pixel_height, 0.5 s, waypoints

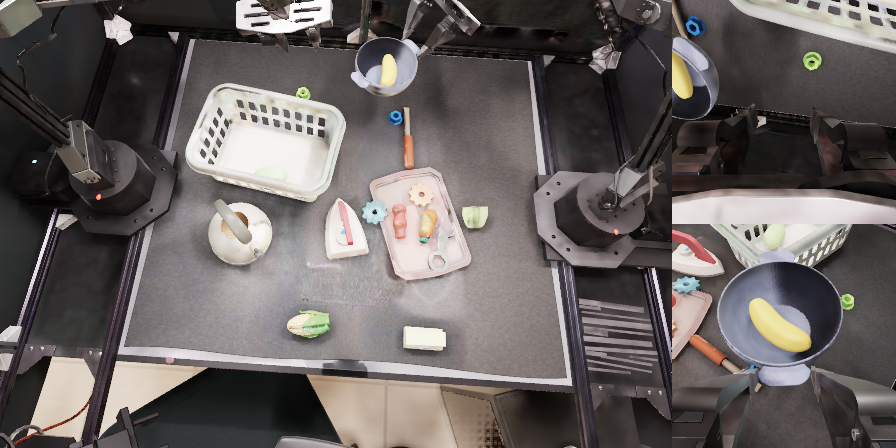R 162 616 594, -57 72 -39, -57 0 82, 43. L -55 557 537, 20 93 31, -98 19 6, 43. Camera 772, 2 94 34, 100 -2 0

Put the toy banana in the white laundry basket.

R413045156500500500457 L386048201500498502499
